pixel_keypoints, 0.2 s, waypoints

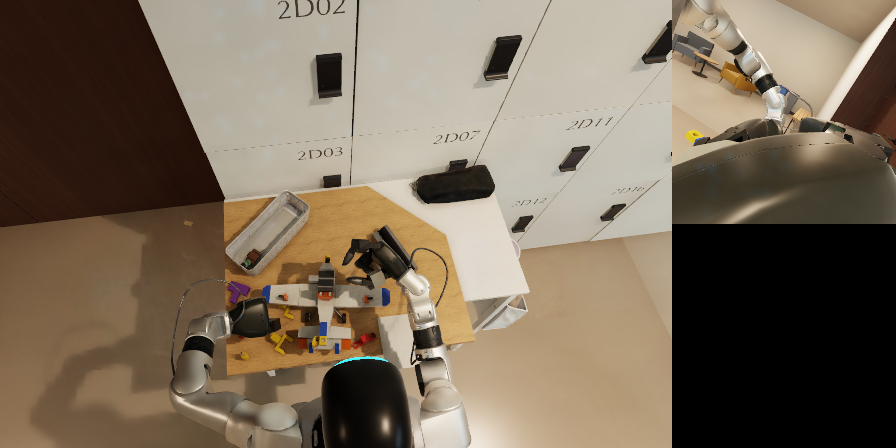R 24 99 923, -89 31 -33, -32 -95 -4, 26, tips -29 67 130, -28 99 125, -56 43 54. L -185 238 1078, 2 14 99, 100 4 -3, 10, tips 6 76 128, 2 91 129, 43 42 58. Camera 1115, 0 -47 -88

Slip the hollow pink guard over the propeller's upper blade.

R555542496512589495503555493t500501500i500500500 L415651500429645500421644500i500500500
